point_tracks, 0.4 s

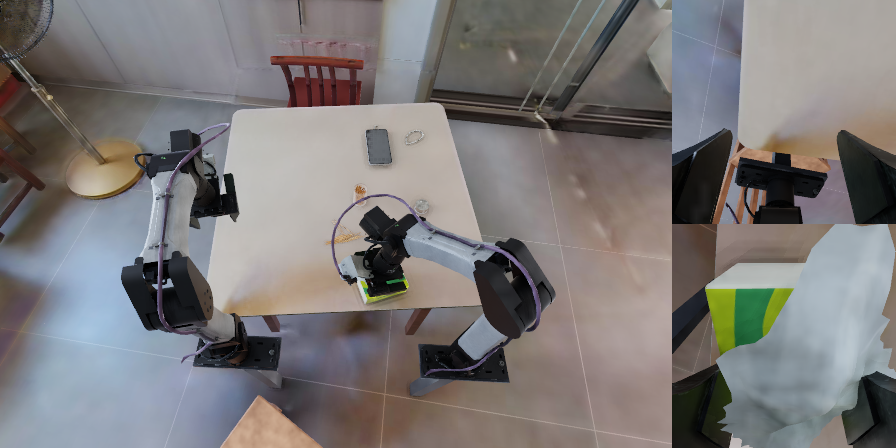R 125 151 938, -27 59 76, -30 -80 52, 70. L -299 -11 873, -5 24 97, 98 -18 10, 86. Camera 920, -1 -51 -86
0: (401.1, 257.2, 0.846)
1: (389.3, 295.9, 0.914)
2: (376.7, 266.1, 0.961)
10: (200.1, 205.6, 0.757)
11: (237.0, 215.9, 0.878)
12: (193.9, 223.7, 0.868)

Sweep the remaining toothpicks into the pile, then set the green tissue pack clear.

0: (403.0, 257.8, 0.845)
1: (391.8, 299.2, 0.909)
2: (376.9, 263.5, 0.964)
10: (200.1, 205.7, 0.757)
11: (237.1, 216.0, 0.878)
12: (193.7, 223.8, 0.867)
